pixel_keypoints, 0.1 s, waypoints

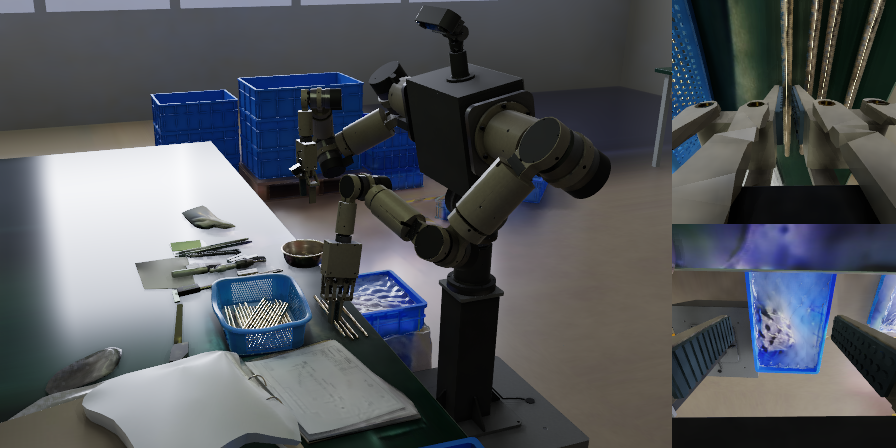R -87 -75 2335, 2 95 31, -36 -29 89, 76. L -4 219 1787, -12 98 16, 92 5 38, 7. Camera 845, 0 -94 -34

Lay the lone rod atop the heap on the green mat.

L504566501502639500494639501
